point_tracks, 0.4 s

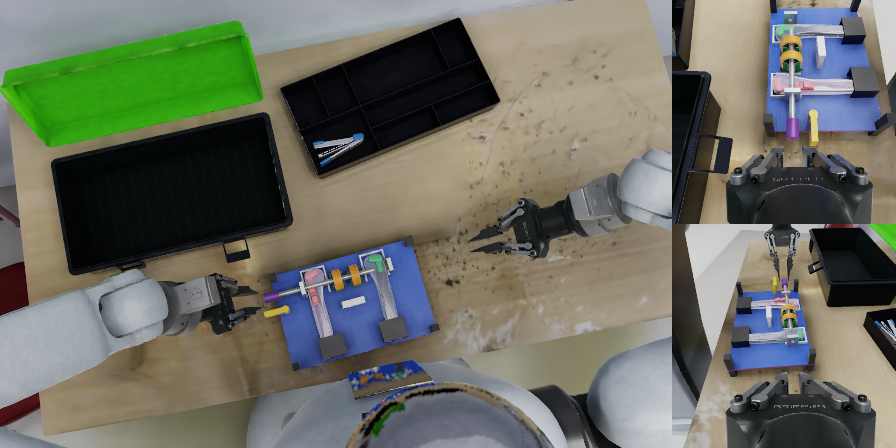R 218 34 1232, -73 27 63, -19 -96 20, 13. L -133 127 1294, 49 4 87, 27 94 -19, 23. Camera 1343, 0 -20 -98
0: (542.3, 225.2, 1.157)
1: (476.6, 256.0, 1.229)
2: (471.9, 235.7, 1.236)
10: (210.4, 304.4, 1.189)
11: (259.0, 313.6, 1.290)
12: (252.6, 288.3, 1.298)

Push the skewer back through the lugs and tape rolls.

0: (542.2, 225.3, 1.157)
1: (476.5, 255.7, 1.229)
2: (472.0, 235.9, 1.236)
10: (207.8, 304.6, 1.189)
11: (256.7, 314.1, 1.289)
12: (250.2, 288.3, 1.298)
